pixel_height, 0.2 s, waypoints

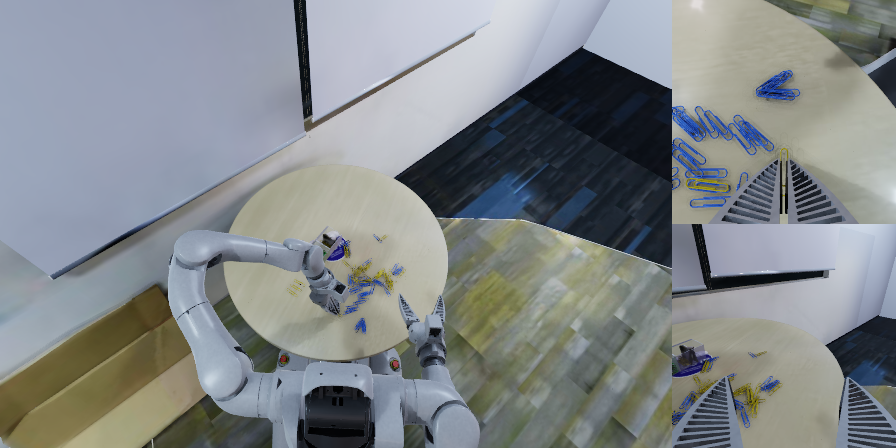R 276 1152 495, 3 34 94, 100 1 -4, 119. L 2 1289 502, 25 96 -15, -52 0 -85, 4. Camera 1317, 0 83 56, 100 0 0

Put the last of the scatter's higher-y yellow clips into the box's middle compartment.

L336306043500499499501
